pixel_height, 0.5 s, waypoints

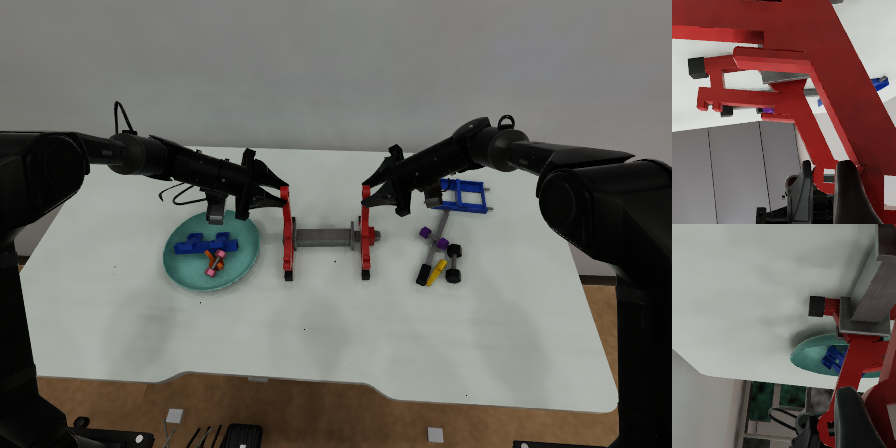R 62 524 445, -76 65 7, 2 12 -99, 32. L -108 525 443, 84 54 9, -2 -14 99, 32. Camera 658, 0 82 58, 100 0 0

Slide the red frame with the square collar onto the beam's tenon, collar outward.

R359193136499500502468 L280194133500500500468
